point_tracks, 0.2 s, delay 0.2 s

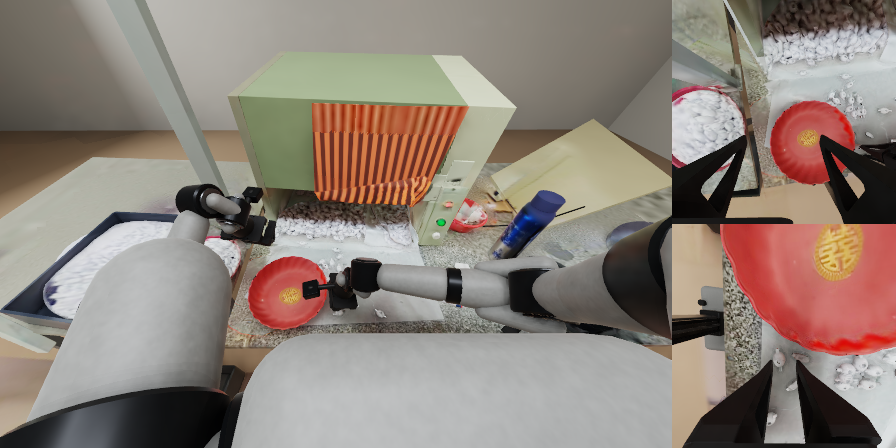R -1 238 665, -23 69 69, -13 -72 68, 28. L -222 35 636, 7 33 94, 99 12 -12, 89. Base. Camera 698, 0 -70 -72
0: (346.1, 283.5, 0.583)
1: (336.6, 312.0, 0.649)
2: (334.5, 296.4, 0.682)
10: (236.9, 222.4, 0.523)
11: (276.0, 239.0, 0.629)
12: (239.7, 234.1, 0.642)
base: (0.000, 0.000, 0.000)

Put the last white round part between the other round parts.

0: (362.6, 268.9, 0.608)
1: (351.1, 296.7, 0.676)
2: (350.6, 282.0, 0.710)
10: (236.9, 222.5, 0.523)
11: (276.1, 239.0, 0.629)
12: (239.7, 234.1, 0.643)
base: (0.000, 0.000, -0.001)
